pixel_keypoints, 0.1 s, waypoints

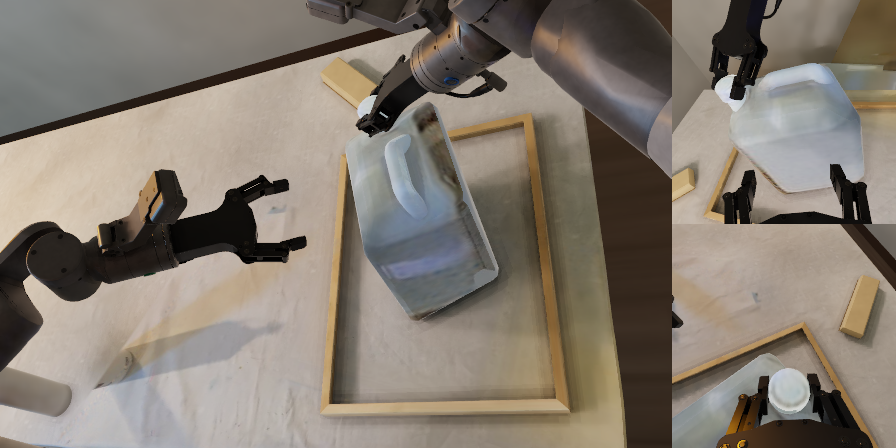R 44 -138 674, -36 13 92, 41 -87 28, 36. L -57 -12 672, 95 -24 18, 30 87 -40, 71. Camera 717, -43 -46 -78

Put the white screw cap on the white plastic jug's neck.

R580308498536350515545331496 L354522500463538499444436501
